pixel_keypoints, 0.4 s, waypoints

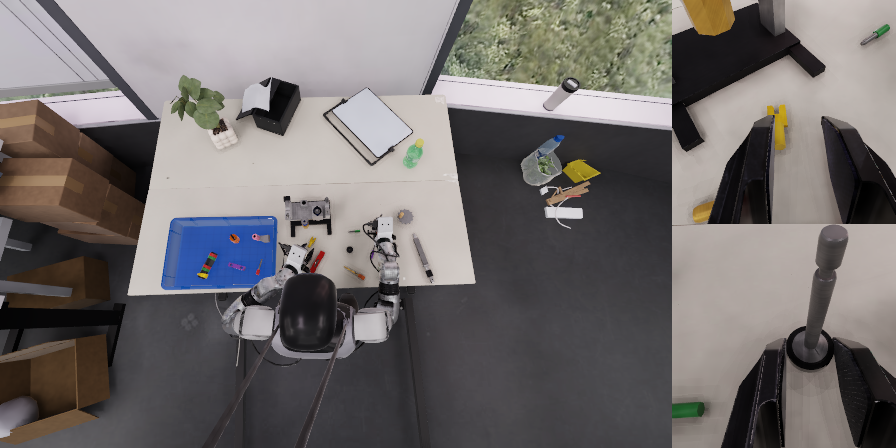R 155 -8 1070, -3 -64 76, 100 -2 3, 25. L -94 84 1012, 42 -55 72, 87 48 -15, 26. Camera 1053, 1 -30 -95

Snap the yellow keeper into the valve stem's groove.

R548531500538497500547497500 L451578501474551513460540512
